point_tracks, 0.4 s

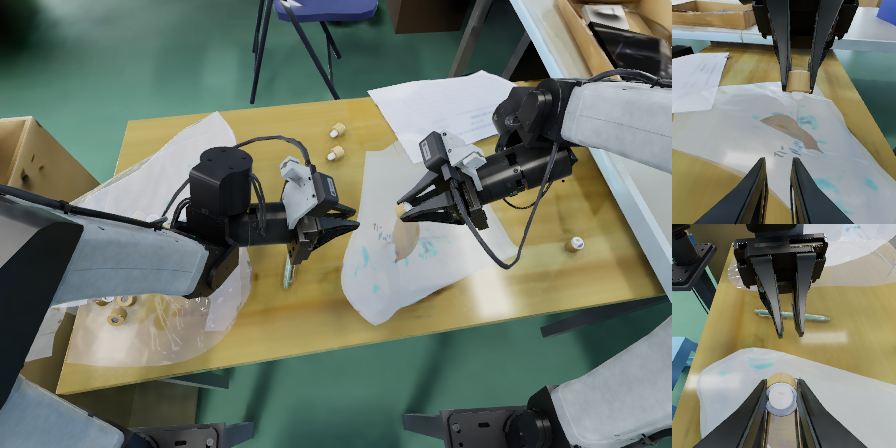R 101 -21 501, -87 33 37, -12 -87 48, 20. L 17 -7 523, 93 -6 36, 24 85 -46, 19. Camera 551, 3 -45 -89
0: (499.3, 176.0, 0.456)
1: (412.5, 221.5, 0.491)
2: (406.2, 196.7, 0.511)
10: (264.4, 224.0, 0.480)
11: (351.2, 230.5, 0.514)
12: (344.4, 207.6, 0.532)

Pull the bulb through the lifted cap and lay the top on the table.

0: (483.1, 174.0, 0.447)
1: (392.2, 211.6, 0.477)
2: (388.9, 198.8, 0.486)
10: (272.9, 227.9, 0.481)
11: (361.2, 234.8, 0.505)
12: (355.3, 210.6, 0.523)
